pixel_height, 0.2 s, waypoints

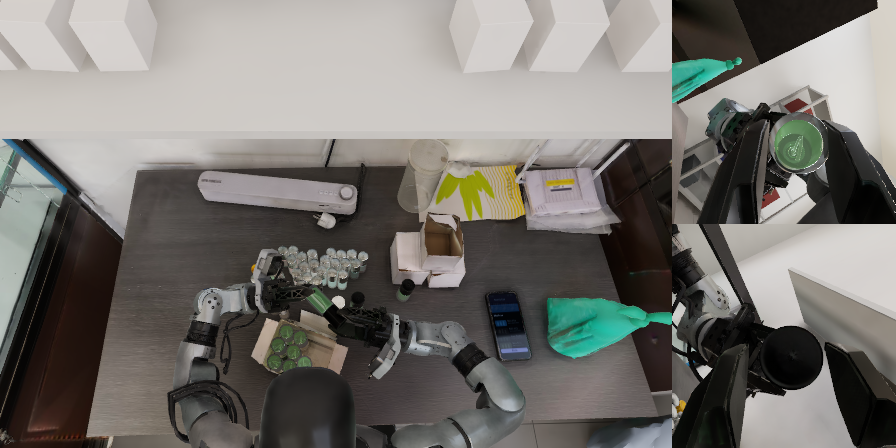R 11 790 174, -94 -33 13, 35 -87 35, 42. L -36 790 225, 91 -41 -1, -38 -85 -36, 29. Camera 1038, 1 91 42, 100 -1 0

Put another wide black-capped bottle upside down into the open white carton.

R347323244496501498501 L312290248500500500471
